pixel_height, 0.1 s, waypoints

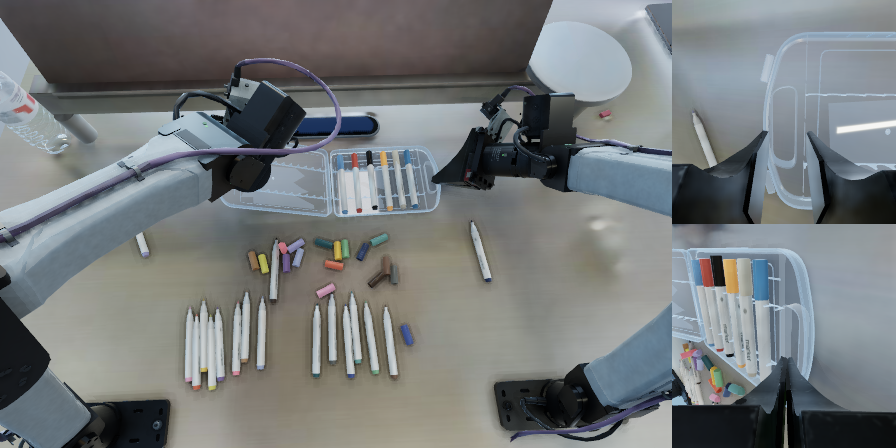R 209 618 330, -67 64 39, 70 71 5, 0. L -176 547 305, -35 71 61, 91 40 6, 30. Camera 646, 1 94 35, 100 -1 0

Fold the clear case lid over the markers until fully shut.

R440178025498499499500 L227168105499500503470
